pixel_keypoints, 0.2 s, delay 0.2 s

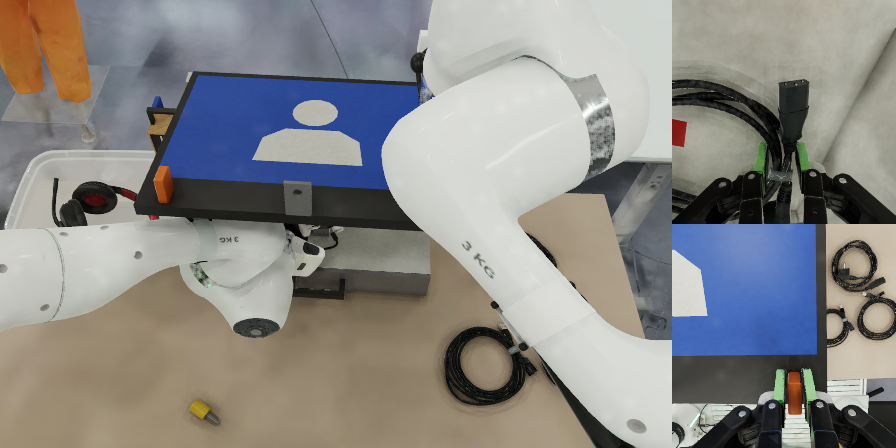R 118 -38 694, 1 39 92, 100 6 -3, 14. L -96 -97 1132, 8 -74 67, 34 65 68, 25. Camera 1009, 0 -58 -82

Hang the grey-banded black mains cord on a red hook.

R621369500594450500611451500 L441496505452431497447420512
